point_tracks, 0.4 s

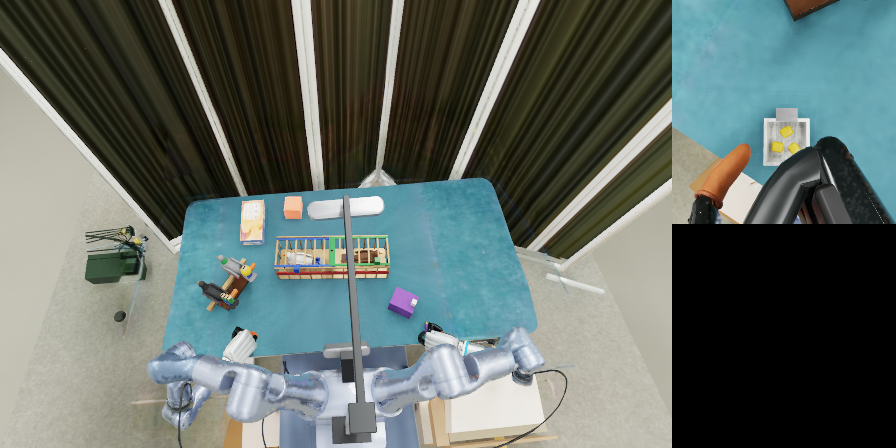R 341 388 1296, -1 19 98, -100 8 -3, 33, tips -38 92 117, -59 120 140, -43 77 79, -57 76 66, -73 78 57. L -339 411 1277, -22 20 96, 80 -52 29, 56, tips 16 86 129, 34 138 143, 30 84 80, 44 81 69, 59 84 56. Camera 1354, -2 -51 -86
0: (440.4, 335.4, 1.179)
1: (437.8, 330.9, 1.297)
2: (423.2, 332.3, 1.296)
3: (-0.038, 0.092, 0.117)
4: (-0.059, 0.120, 0.140)
5: (-0.043, 0.077, 0.079)
6: (-0.057, 0.076, 0.066)
7: (-0.073, 0.078, 0.057)
10: (239.2, 343.8, 1.162)
11: (249.9, 333.3, 1.288)
12: (231.1, 346.4, 1.266)
13: (0.016, 0.086, 0.129)
14: (0.034, 0.138, 0.143)
15: (0.030, 0.084, 0.080)
16: (0.044, 0.081, 0.069)
17: (0.059, 0.084, 0.056)

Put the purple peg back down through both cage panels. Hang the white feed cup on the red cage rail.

0: (438.0, 333.2, 1.204)
1: (435.8, 329.0, 1.323)
2: (421.2, 330.3, 1.321)
4: (-0.059, 0.119, 0.140)
10: (241.6, 345.9, 1.187)
11: (251.3, 335.7, 1.312)
12: (234.0, 347.8, 1.291)
